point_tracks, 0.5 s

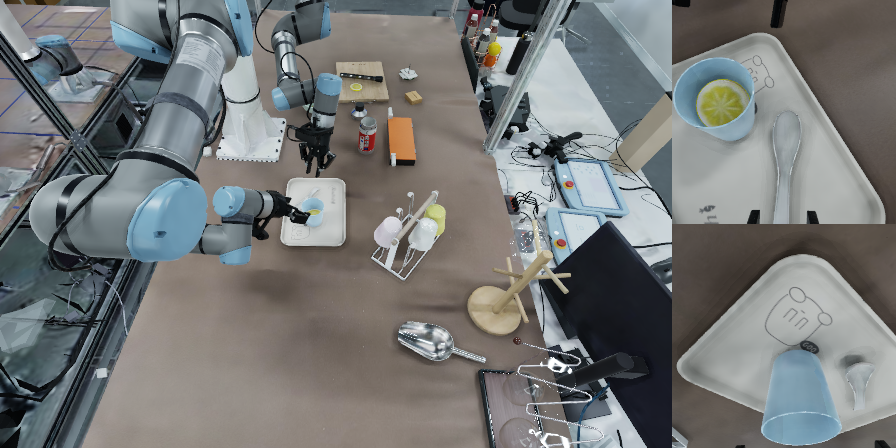R -118 -51 1108, 48 2 87, -71 -57 41, 87. L -81 -183 1219, -21 82 53, -86 -41 29, 35. Camera 1000, 0 -58 -81
0: (275.6, 205.9, 1.003)
1: (310.8, 217.6, 1.086)
2: (288.4, 199.2, 1.129)
10: (319.3, 140.0, 1.155)
11: (306.6, 169.4, 1.227)
12: (319.8, 175.1, 1.211)

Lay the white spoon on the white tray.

done
